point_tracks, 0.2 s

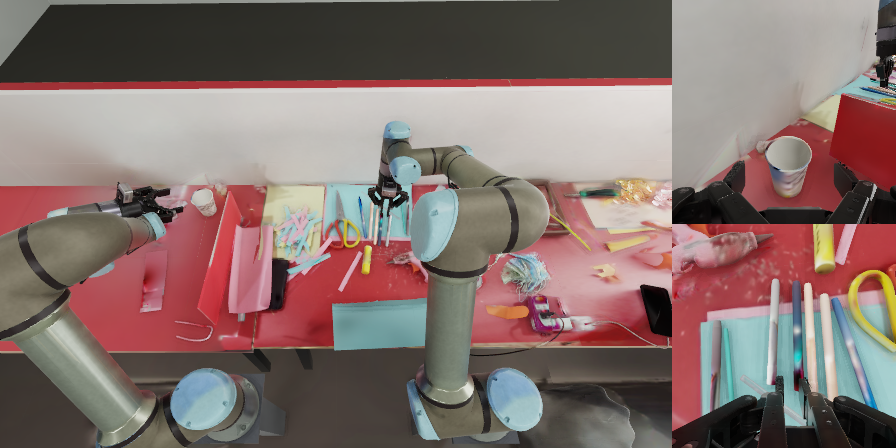R 168 -45 1221, -3 71 71, -99 -12 9, 17. L -508 -75 1132, 67 -25 70, 66 63 -41, 87. Camera 1041, -1 -53 -85
0: (389.4, 183.3, 1.136)
1: (390.3, 211.5, 1.220)
2: (379.4, 210.2, 1.223)
10: (136.2, 208.7, 1.048)
11: (184.5, 210.8, 1.110)
12: (168.5, 190.4, 1.153)

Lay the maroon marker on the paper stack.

0: (389.7, 182.2, 1.123)
1: (390.4, 210.5, 1.207)
2: (379.5, 209.1, 1.210)
10: (126.3, 206.0, 1.023)
11: (176.1, 209.9, 1.087)
12: (160.3, 188.9, 1.131)
